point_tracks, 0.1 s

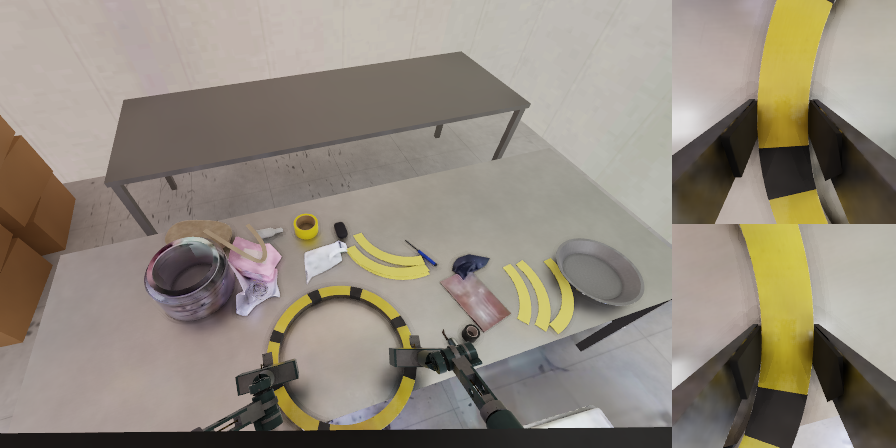R 226 398 976, 0 32 95, 100 0 0, 36. L -185 434 943, -9 32 94, 97 -21 16, 36. Base. Camera 1034, 0 -64 -77
0: (419.9, 357.2, 0.862)
1: (400.9, 354.3, 0.976)
2: (419.2, 354.3, 0.976)
10: (268.6, 376.2, 0.830)
11: (282.6, 368.5, 0.947)
12: (263.7, 373.8, 0.938)
base: (0.000, 0.000, 0.000)

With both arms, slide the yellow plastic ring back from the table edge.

0: (420.6, 352.8, 0.870)
1: (407.4, 350.4, 0.983)
2: (413.9, 350.4, 0.983)
10: (270.6, 371.5, 0.837)
11: (278.3, 366.2, 0.952)
12: (271.5, 368.0, 0.949)
